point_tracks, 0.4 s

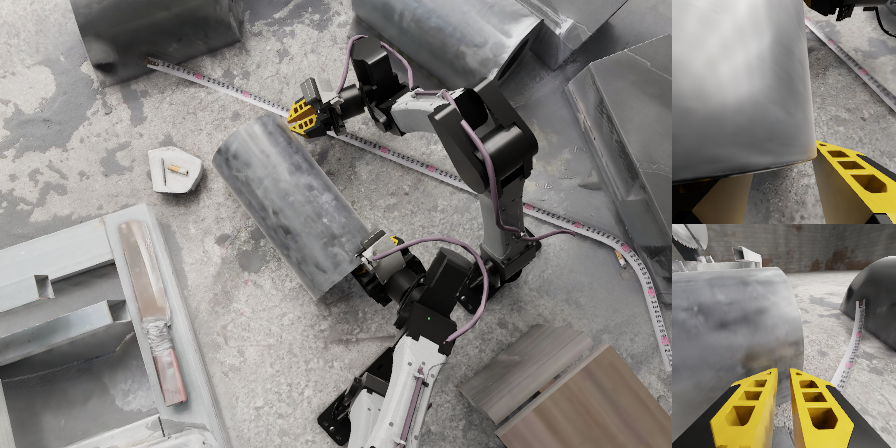R -78 -189 937, -93 33 12, -31 -94 15, 10. L 66 58 907, -46 -46 76, 77 -63 7, 49. Camera 981, 0 -13 -99
0: (354.5, 100.2, 0.922)
1: (297.0, 130.8, 0.935)
2: (292.2, 116.2, 0.939)
10: (409.9, 293.1, 0.816)
11: (386.9, 243.5, 0.910)
12: (357.9, 267.7, 0.904)

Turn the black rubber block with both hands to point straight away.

10: (408.7, 295.4, 0.815)
11: (393.3, 239.1, 0.909)
12: (349.8, 275.1, 0.902)
